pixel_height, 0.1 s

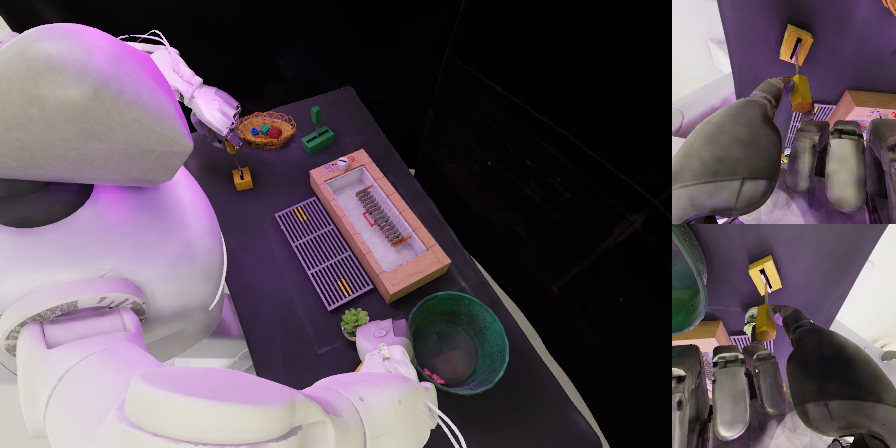R 67 734 162, 10 99 -4, -23 -1 -97, 18, tips -46 -81 197, -43 -107 195, -26 -77 97, -6 -79 92, 12 -86 83. L -275 736 692, 7 99 12, 98 -4 -19, 18, tips -45 83 193, -43 112 194, -27 81 94, -5 83 90, 13 89 80. Camera 891, 0 85 53, 100 0 0

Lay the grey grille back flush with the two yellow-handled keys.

R373353168501502500482t500500500i500500500 L234148157500498500482t500500500i500500500
